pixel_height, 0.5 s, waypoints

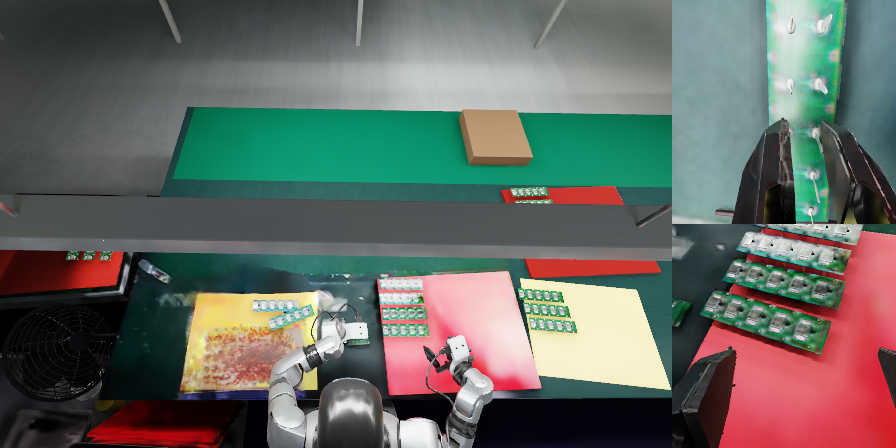R 316 1043 163, -34 61 72, 93 10 36, 80. L 39 1151 196, 26 97 1, 8 -1 -100, 18. Camera 1172, 1 88 48, 100 -1 0

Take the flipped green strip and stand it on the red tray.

R414319169496487560500 L347322125476473445487
